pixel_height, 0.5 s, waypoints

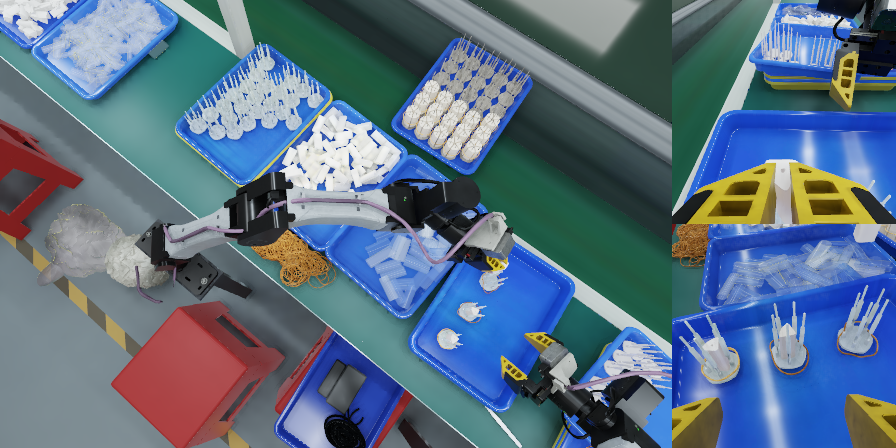R 352 825 -26, -57 43 70, 78 1 63, 62. L 312 771 135, 79 27 -55, -56 -2 -83, 6. Camera 947, 0 96 26, 100 0 0

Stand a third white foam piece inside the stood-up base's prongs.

R518350122500500500501 L509269159500498498498
